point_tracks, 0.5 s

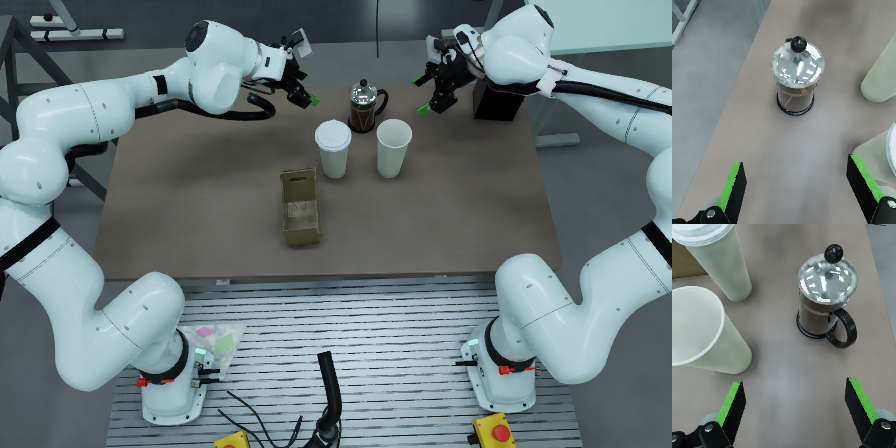R 211 -326 1223, -68 33 66, -2 -90 43, 89. L -63 -344 1206, 63 9 77, 37 84 -41, 89. Camera 1124, -1 -43 -90
0: (456.3, 73.3, 1.144)
1: (419.4, 115.2, 1.199)
2: (415.3, 82.1, 1.246)
10: (277.0, 74.0, 1.114)
11: (318.8, 105.5, 1.184)
12: (304.0, 74.8, 1.228)

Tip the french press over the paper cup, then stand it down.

0: (420.7, 63.7, 1.176)
1: (387.3, 105.7, 1.232)
2: (384.1, 73.9, 1.280)
10: (256.0, 87.6, 1.096)
11: (298.1, 125.9, 1.143)
12: (297.4, 91.4, 1.192)
